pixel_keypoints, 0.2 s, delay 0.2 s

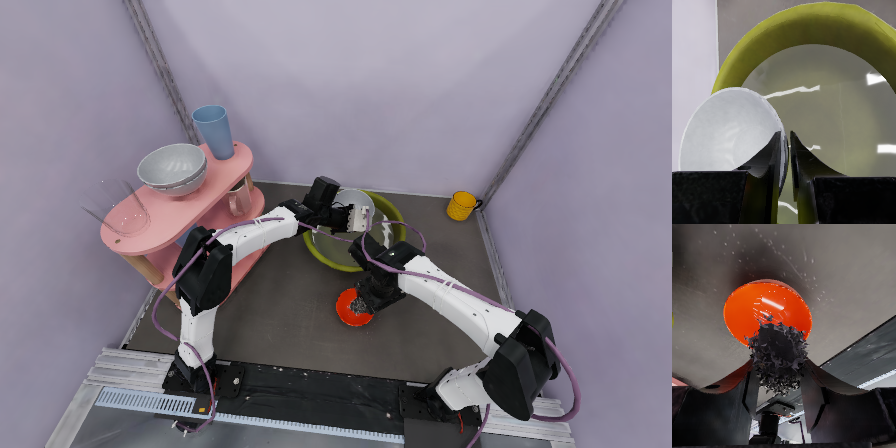R 82 211 726, 3 49 87, 44 77 -45, 36. L 63 3 842, 81 17 56, -13 98 -12, 7. Camera 827, 2 -62 -79

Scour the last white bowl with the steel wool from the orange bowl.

R523601571519614550522622573 L489489508520507504521498503
